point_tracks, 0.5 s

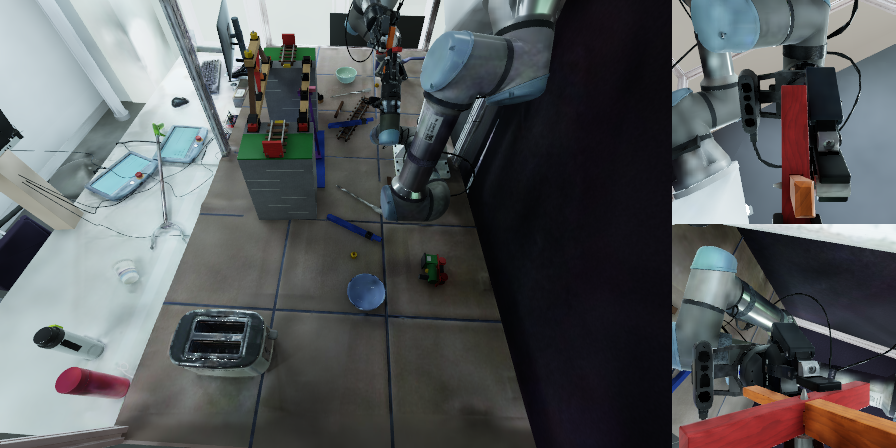R 171 -654 1071, 16 95 -26, 37 -30 -88, 14. L 207 -626 1057, 2 -99 -12, -91 3 -41, 20. Camera 1019, 1 -57 -82
0: (375.8, 23.2, 1.102)
1: (379.7, 51.8, 1.085)
2: (384.3, 44.2, 1.056)
10: (391.0, 88.0, 1.072)
11: (387.8, 52.6, 1.049)
12: (396.8, 54.8, 1.066)

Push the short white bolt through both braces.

0: (377.0, 23.7, 1.105)
1: (381.8, 50.7, 1.082)
2: (384.6, 46.1, 1.064)
10: (391.1, 88.0, 1.072)
11: (390.2, 53.1, 1.053)
12: (394.7, 54.3, 1.062)
